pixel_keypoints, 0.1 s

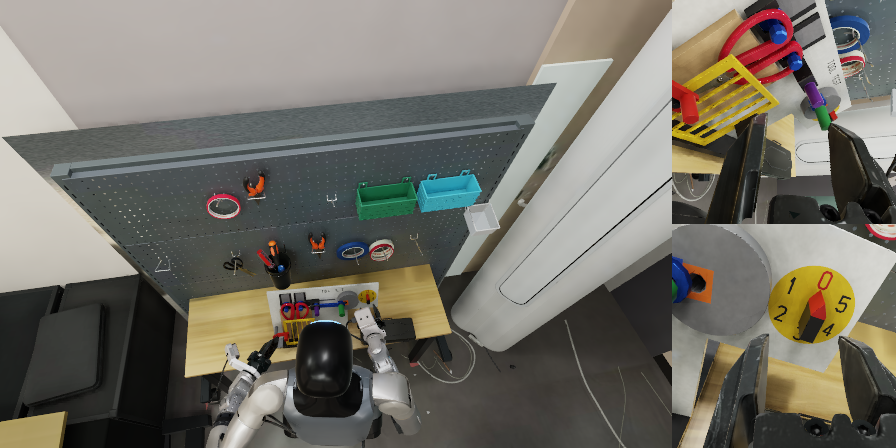R 105 282 1180, -10 -55 83, 93 -35 -11, 39. L -193 363 1100, 45 -60 67, 51 -45 -74, 36. Camera 1328, 0 -57 -82

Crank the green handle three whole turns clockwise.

R531677490514642495529623483 L415724500443671497434676503
